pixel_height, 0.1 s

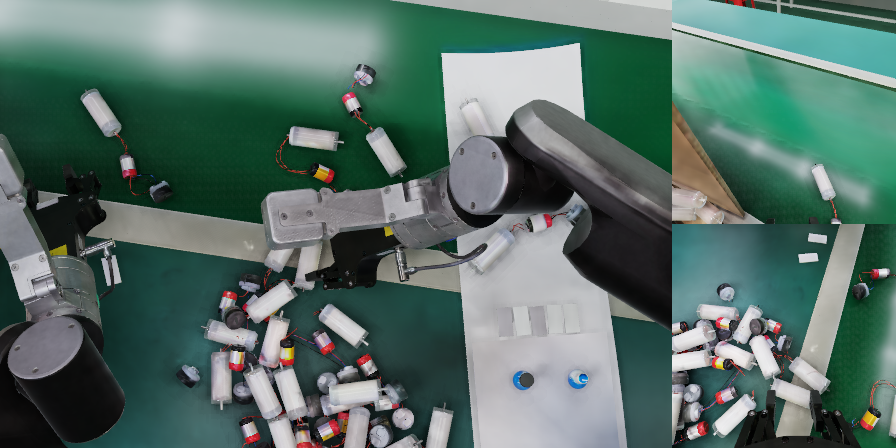R -17 878 143, -60 79 -10, -16 0 99, 33. L -271 853 203, -28 61 74, 93 0 36, 32. Camera 955, 0 98 19, 100 0 0

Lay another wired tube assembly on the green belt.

R306262083502475495501 L051188102500500500501
